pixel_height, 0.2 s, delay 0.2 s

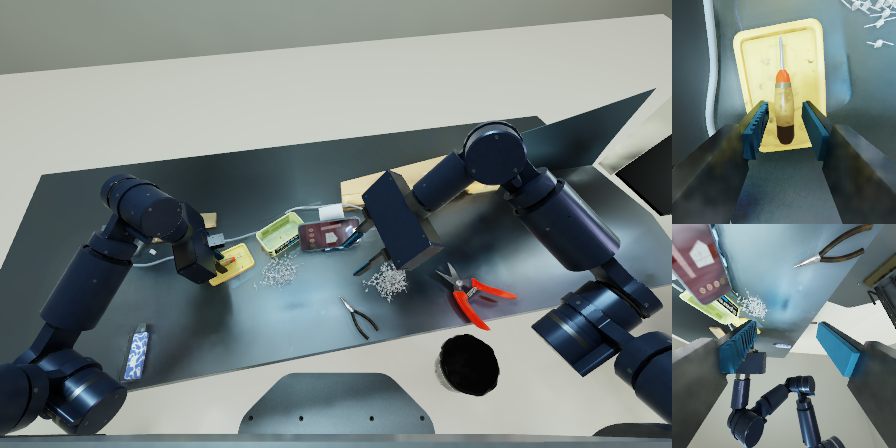R 35 556 281, -61 76 -21, 33 0 -94, 57. L -279 699 337, 19 98 7, 39 0 -92, 31. Base. Head 0 57. Camera 720, 0 84 54, 100 0 0

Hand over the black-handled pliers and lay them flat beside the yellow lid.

R354257164500500500499 L213255069499500501499 B500500500
